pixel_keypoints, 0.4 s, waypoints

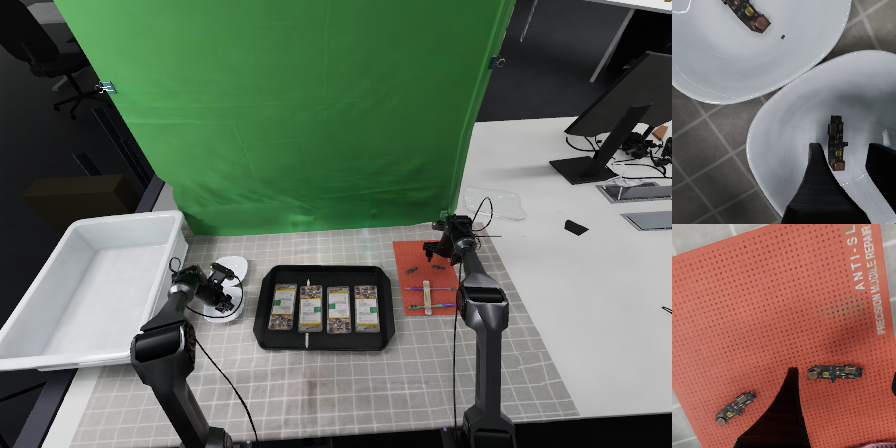R 363 123 1081, 5 55 83, 97 17 -18, 69. L -362 256 1004, 10 53 84, 88 36 -33, 35. Camera 943, -3 -66 -75

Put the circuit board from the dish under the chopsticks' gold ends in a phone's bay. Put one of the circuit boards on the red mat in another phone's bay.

R610535521590560514613565516 L375605520397630516387621514
